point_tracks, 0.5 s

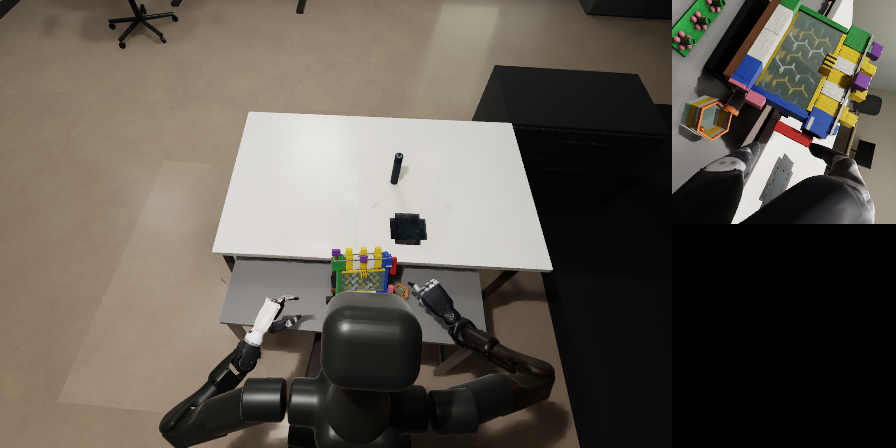R 259 220 1248, -61 -26 75, -40 -72 -57, 44, tips -10 80 175, -10 140 187, -17 88 124, -37 96 123, -56 103 119. L -121 259 1136, 93 -15 35, -11 -99 -12, 47, tips -11 87 166, -12 157 169, 6 108 114, 22 106 114, 43 109 112. Camera 1281, 1 -53 -85
0: (441.0, 303.4, 1.158)
1: (414.6, 294.3, 1.266)
2: (409.3, 282.8, 1.229)
3: (-0.010, 0.080, 0.175)
4: (-0.010, 0.140, 0.187)
5: (-0.017, 0.088, 0.124)
6: (-0.037, 0.096, 0.123)
7: (-0.056, 0.103, 0.119)
10: (258.5, 316.8, 1.094)
11: (295.8, 297.2, 1.132)
12: (298.5, 317.9, 1.140)
13: (-0.011, 0.087, 0.166)
14: (-0.012, 0.157, 0.169)
15: (0.006, 0.108, 0.114)
16: (0.022, 0.106, 0.114)
17: (0.043, 0.109, 0.112)

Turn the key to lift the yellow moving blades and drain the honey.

done
